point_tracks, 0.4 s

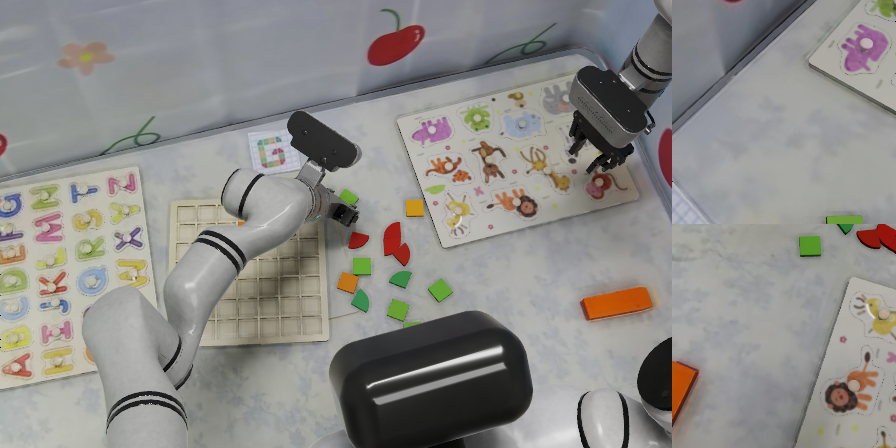R 339 -94 1203, -14 46 87, -60 -74 30, 30. L 3 -31 1289, 27 -2 96, 80 56 -22, 35. Camera 1212, 0 -37 -93
0: (625.0, 102.3, 1.098)
1: (600.1, 167.7, 1.196)
2: (574.6, 140.9, 1.211)
10: (313.3, 201.8, 1.174)
11: (353.5, 212.9, 1.283)
12: (322.7, 191.8, 1.295)

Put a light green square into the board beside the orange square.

0: (625.1, 102.3, 1.098)
1: (600.2, 167.6, 1.196)
2: (574.8, 140.9, 1.211)
10: (317.9, 198.5, 1.185)
11: (358.2, 210.1, 1.294)
12: (326.8, 189.3, 1.307)
